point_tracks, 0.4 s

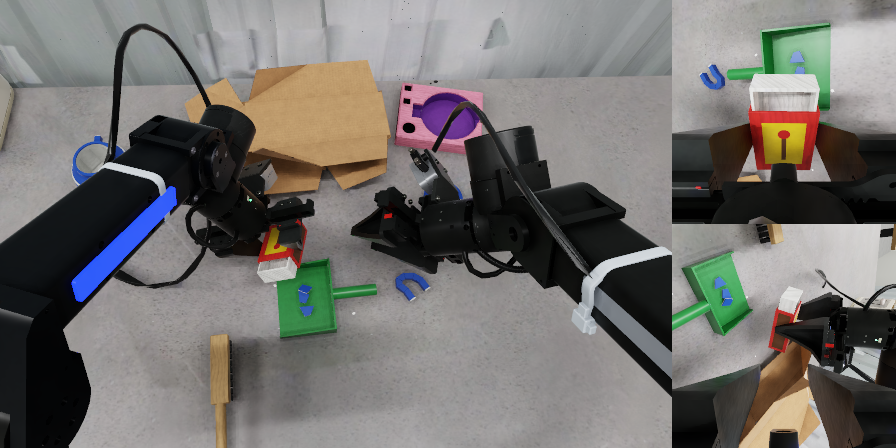R 40 18 569, -76 11 65, -62 -42 -66, 41. L -77 35 661, 41 45 80, -91 20 35, 52. Camera 740, 1 -39 -92
0: (461.1, 228.4, 0.492)
1: (383.2, 248.4, 0.589)
2: (354.4, 228.2, 0.549)
10: (232.0, 208.5, 0.566)
11: (259.7, 253.2, 0.674)
12: (304.3, 244.0, 0.649)

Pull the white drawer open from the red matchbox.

0: (459.2, 228.6, 0.491)
1: (382.0, 248.4, 0.590)
2: (352.3, 227.8, 0.549)
10: (231.1, 207.4, 0.568)
11: (267.6, 266.2, 0.658)
12: (293.0, 227.7, 0.670)
